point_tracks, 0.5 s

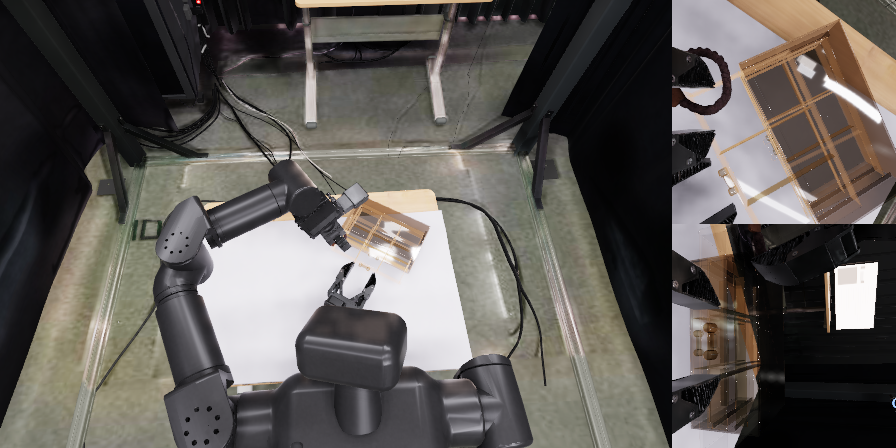R 77 132 1169, 48 -71 51, 87 43 -22, 32. L 14 48 1155, 25 30 92, 57 72 -39, 6. Camera 1206, 0 -46 -89
0: (343.2, 303.4, 1.108)
1: (354.9, 265.6, 1.175)
2: (370.8, 273.8, 1.163)
10: (329.9, 228.4, 1.044)
11: (343.7, 244.2, 1.149)
12: (338.4, 237.4, 1.160)

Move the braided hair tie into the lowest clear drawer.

0: (354.5, 283.5, 1.134)
1: (370.0, 249.9, 1.198)
2: (376.1, 253.0, 1.193)
10: (328.6, 226.3, 1.043)
11: (341.9, 240.8, 1.150)
12: (337.8, 235.7, 1.158)
